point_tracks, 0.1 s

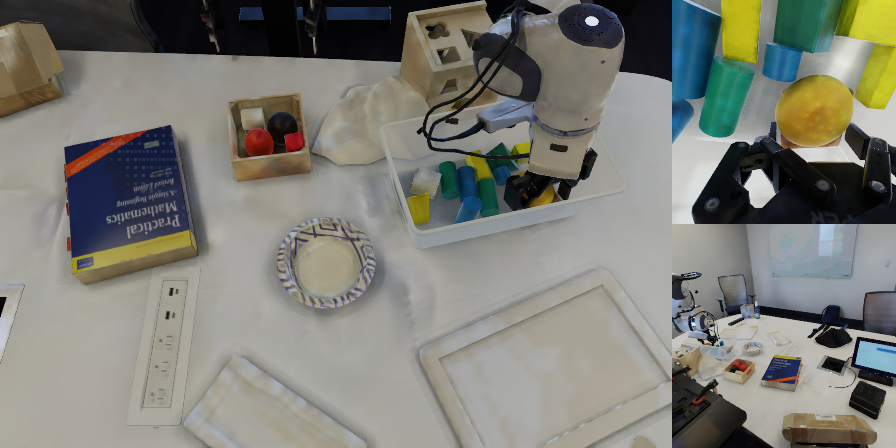R 345 -33 843, 17 56 81, 91 -40 8, 76. Camera 749, -1 -46 -89
0: (555.0, 156.8, 0.746)
1: (516.5, 215.8, 0.839)
2: (566.6, 193.3, 0.847)

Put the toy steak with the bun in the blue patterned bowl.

0: (555.0, 157.1, 0.746)
1: (517.5, 215.5, 0.839)
2: (565.6, 194.0, 0.847)
